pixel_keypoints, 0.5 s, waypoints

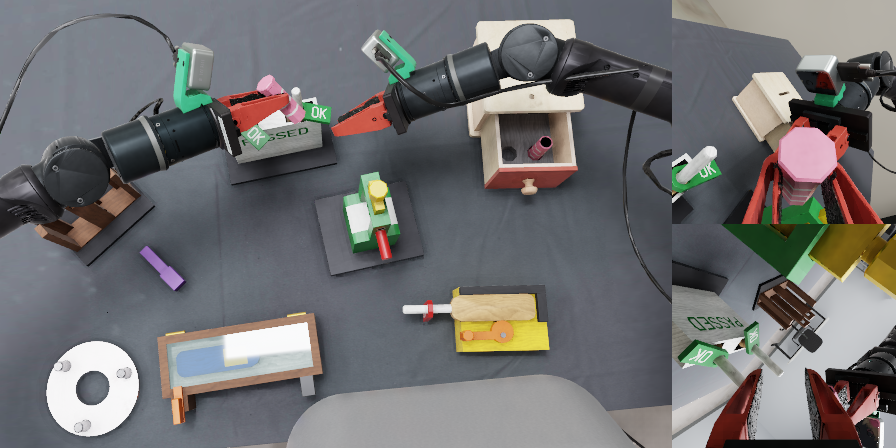R 15 -126 749, -89 27 36, -20 48 -85, 34. L -72 -144 688, 85 -40 33, 50 42 -76, 20. Camera 921, 0 -22 -98

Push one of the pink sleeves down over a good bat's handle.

R601304500516342503508365498 L296322497391300563383282526
